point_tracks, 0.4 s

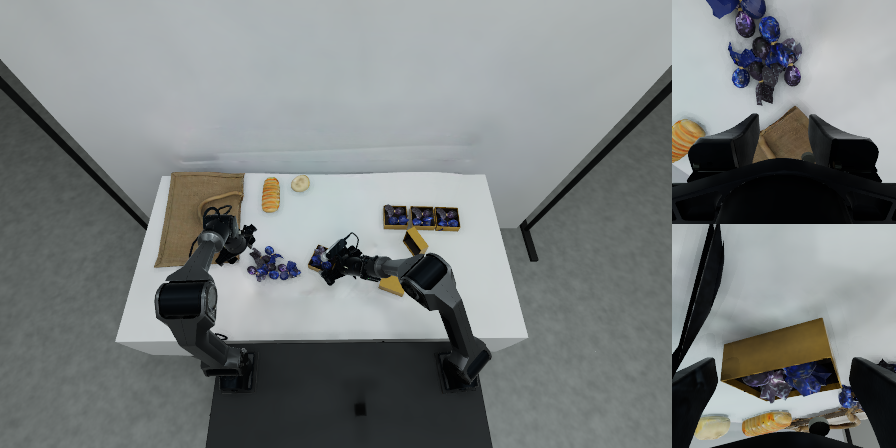R -10 135 1183, -49 4 87, -69 59 -42, 99. L -289 85 1074, -3 36 93, -63 72 -30, 47. Camera 1141, 0 -48 -88
0: (351.9, 266.1, 1.079)
1: (345.0, 252.9, 1.208)
2: (320.6, 275.3, 1.158)
10: (232.1, 239.1, 0.962)
11: (234.0, 260.0, 1.064)
12: (249.5, 243.7, 1.084)

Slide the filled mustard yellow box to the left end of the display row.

0: (339.0, 261.6, 1.056)
1: (344.3, 252.4, 1.188)
2: (311.9, 265.4, 1.155)
10: (232.1, 239.4, 0.963)
11: (233.9, 260.2, 1.065)
12: (249.7, 243.8, 1.085)
